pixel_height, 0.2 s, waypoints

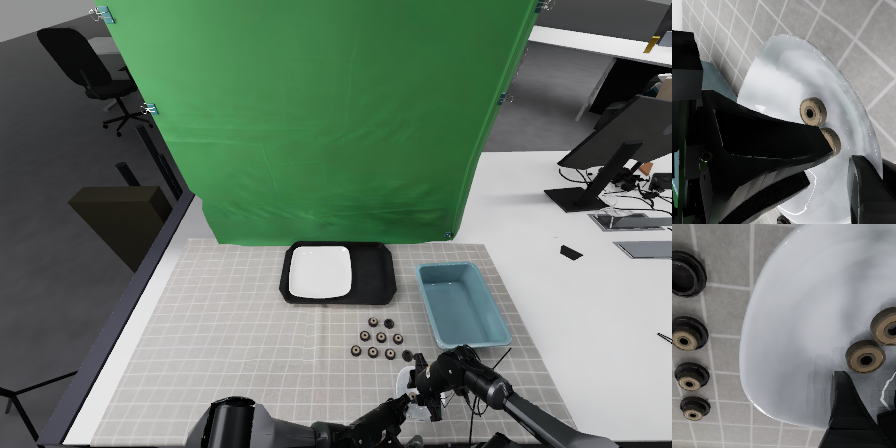R 193 832 185, -24 97 -3, 10 -1 -100, 29. L 157 840 155, 63 66 40, -55 75 -37, 3. Camera 923, -1 72 69, 100 2 0

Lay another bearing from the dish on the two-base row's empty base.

R414396079499500500499 L402408083500500500497
